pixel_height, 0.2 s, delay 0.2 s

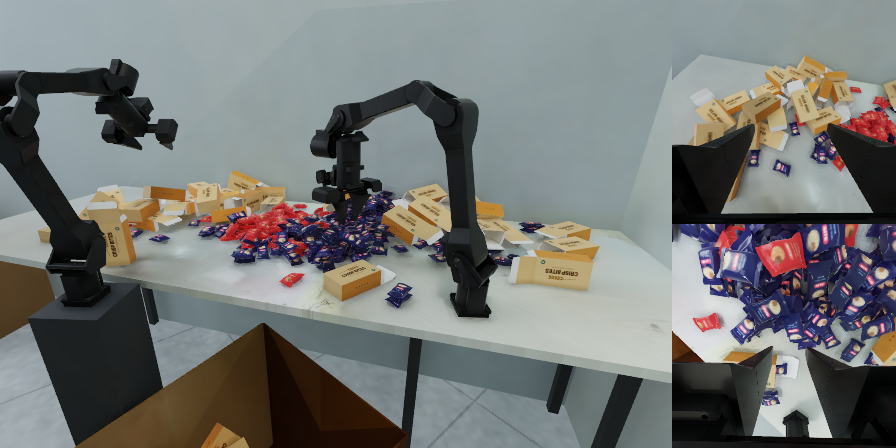R 33 286 803, 1 100 -2, 75 1 66, 37. L -511 134 975, 5 67 74, 100 -2 -5, 86. Camera 405, 0 35 94, 100 0 0

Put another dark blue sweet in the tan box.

R342212129500455501499 L155147271500500500501
